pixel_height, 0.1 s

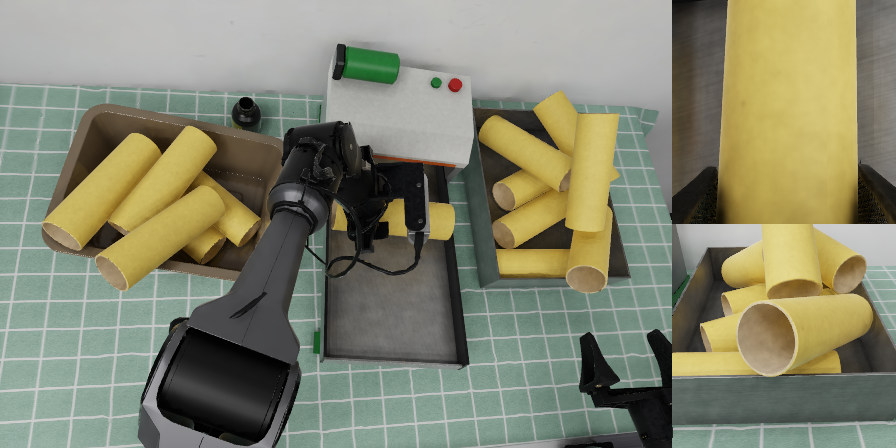R 499 587 60, -3 28 96, 100 -2 4, 100. L 174 630 239, 50 86 3, -1 4 -100, 54. Camera 733, 16 93 33, 99 -17 0

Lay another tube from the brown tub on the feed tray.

R625342145 L378218092499500501512
